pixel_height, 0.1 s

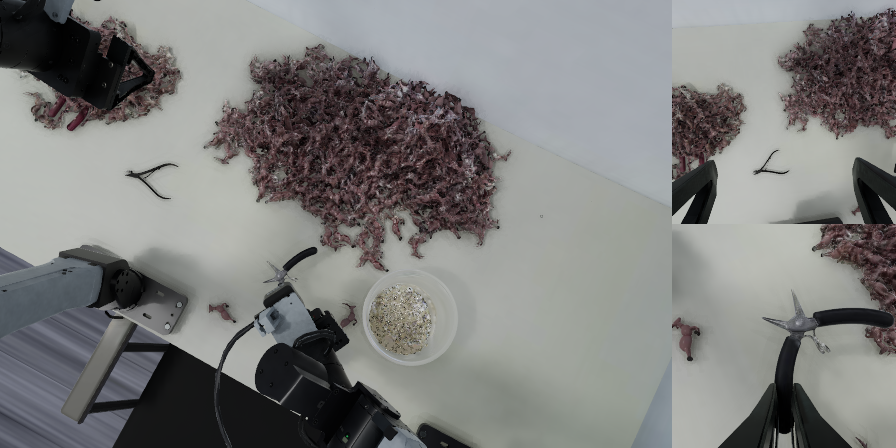R -64 683 -29, -36 74 57, 83 -3 56, 12. L -245 453 256, 27 90 36, 84 -4 -54, 91. Camera 753, 0 99 15, 100 0 0

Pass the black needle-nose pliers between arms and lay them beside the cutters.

R290309083496478491488 L123086287502529495492
